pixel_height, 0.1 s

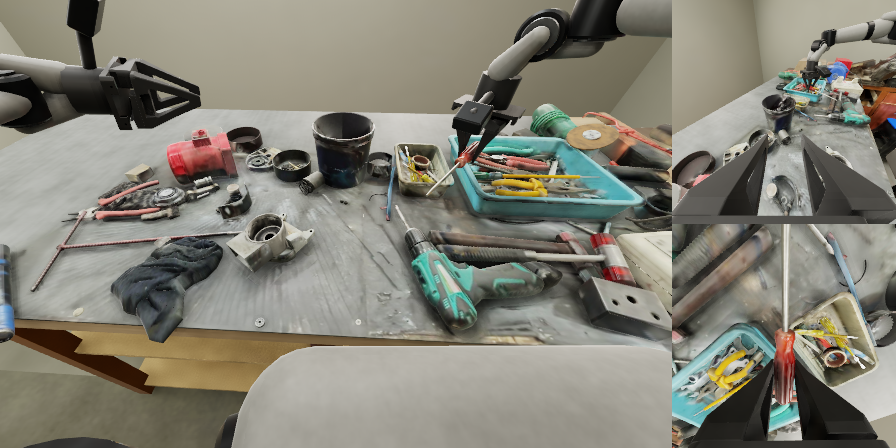R 255 258 442, -4 100 -6, -76 1 65, 23. L -217 140 406, 91 17 37, 38 0 -93, 40. Base. Camera 365, 0 71 70, 100 0 0

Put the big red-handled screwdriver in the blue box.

R480151108500512500477 L191096225500500500501
